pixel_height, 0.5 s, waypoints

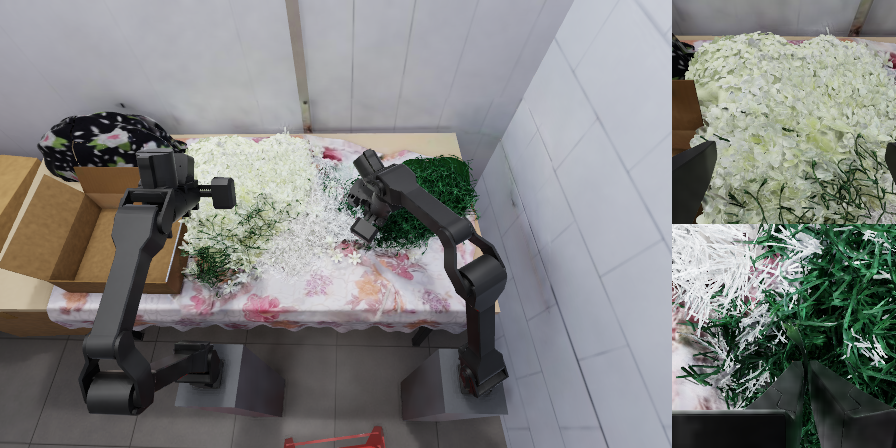R 91 858 501, -3 97 25, 59 -19 79, 2. L -310 665 471, 3 65 76, 100 -1 -3, 86. Camera 955, -2 87 49, 100 2 0

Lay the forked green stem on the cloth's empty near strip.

R351240107482436486498 L202185290500500500500
